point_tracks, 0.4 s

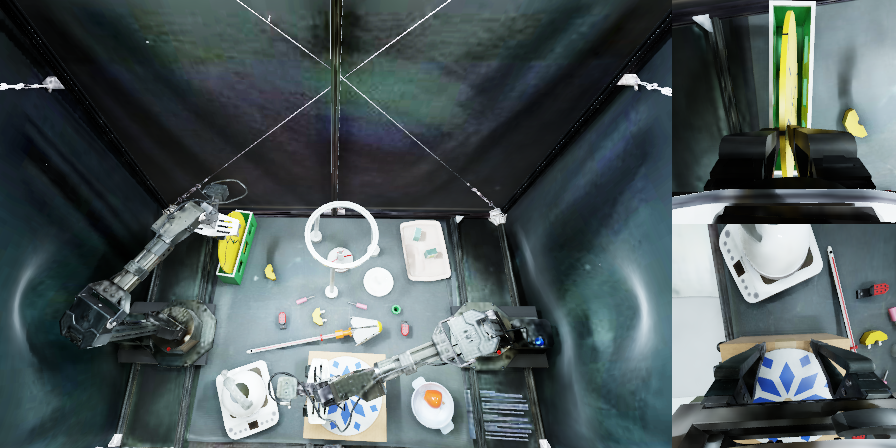R -78 458 1045, -42 37 83, 4 -90 43, 67. L -343 35 1144, 2 25 97, 99 14 -6, 5. Camera 1250, 1 -43 -90
0: (324.7, 390.6, 0.946)
1: (306.2, 408.6, 1.027)
2: (308.6, 374.1, 1.064)
10: (207.6, 225.8, 1.028)
11: (225.5, 236.4, 1.143)
12: (217.4, 235.3, 1.145)

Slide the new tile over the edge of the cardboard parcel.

10: (208.3, 226.5, 1.032)
11: (225.3, 236.9, 1.147)
12: (218.8, 236.0, 1.148)
